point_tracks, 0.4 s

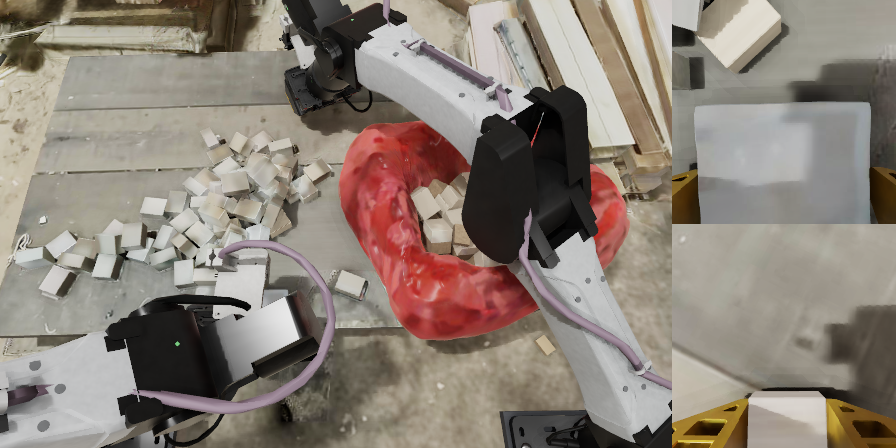R -41 -219 674, -27 -7 96, 88 -42 22, 34. L -107 125 523, 1 -3 100, 100 0 -1, 79. Camera 554, 1 -40 -91
0: (330.0, 74.1, 0.559)
1: (297.2, 100.5, 0.668)
2: (325.9, 89.5, 0.680)
10: (229.0, 350.5, 0.403)
11: (292.5, 319.1, 0.522)
12: (217.1, 319.0, 0.524)

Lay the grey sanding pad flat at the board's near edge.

0: (329.7, 77.5, 0.565)
1: (299.8, 103.4, 0.676)
2: (325.9, 92.8, 0.686)
10: (225.3, 352.6, 0.410)
11: (283.7, 318.7, 0.531)
12: (212.1, 319.6, 0.528)
